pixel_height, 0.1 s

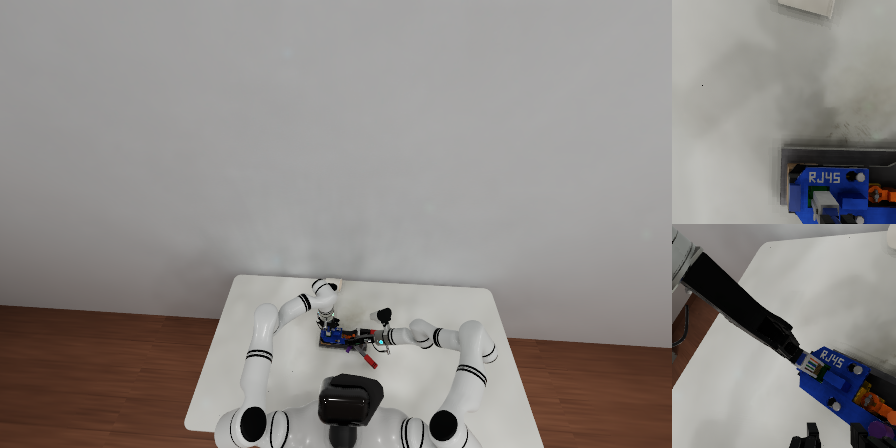R 60 1181 380, -72 67 15, 65 60 46, 30. L -33 1177 432, -2 100 -9, 99 1 -10, 11. Camera 1338, 0 75 66, 100 0 0

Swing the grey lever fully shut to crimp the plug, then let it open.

R350341157491504500501 L329328158500500500489
